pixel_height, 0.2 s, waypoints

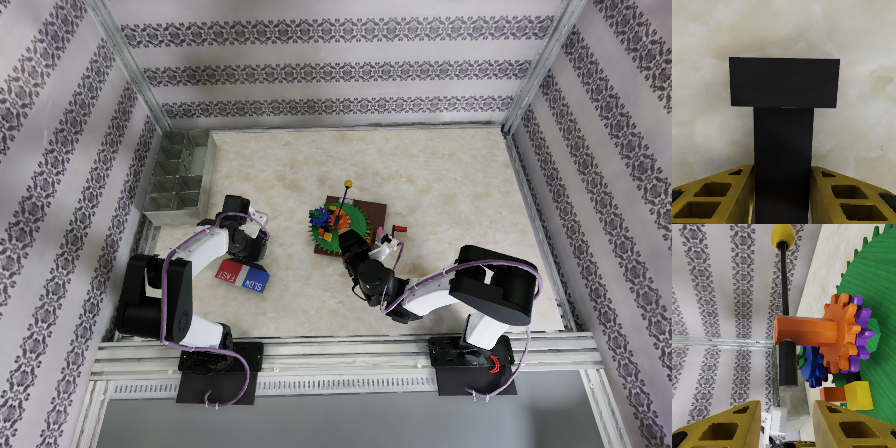R 14 813 437, -41 12 91, 15 99 -7, 25. L -236 925 452, 10 95 30, 95 0 -32, 26. Camera 957, -1 87 50, 100 1 0

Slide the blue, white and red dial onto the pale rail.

R344235144500500500499 L252250049500500500488
